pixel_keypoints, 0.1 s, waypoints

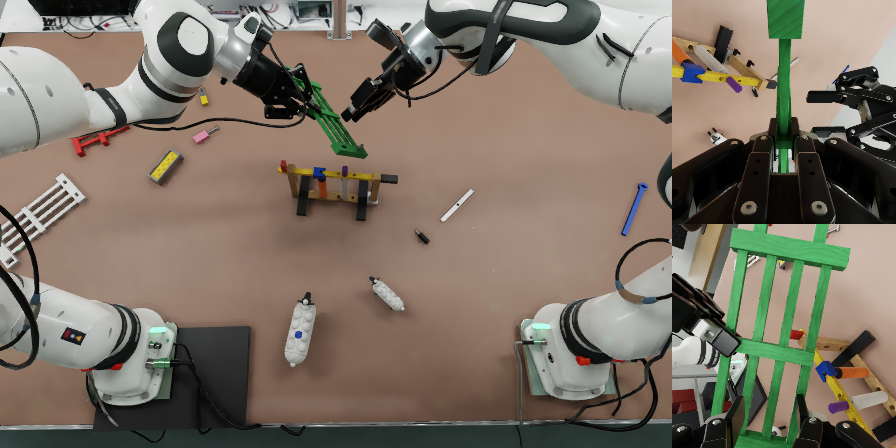R 33 -232 861, -70 54 46, 42 -19 89, 47. L -48 -239 847, 74 35 57, 65 -59 -49, 15. Camera 1055, 0 -34 -94

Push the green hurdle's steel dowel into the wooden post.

R587320524538373543544360527 L405285455456337470450346460
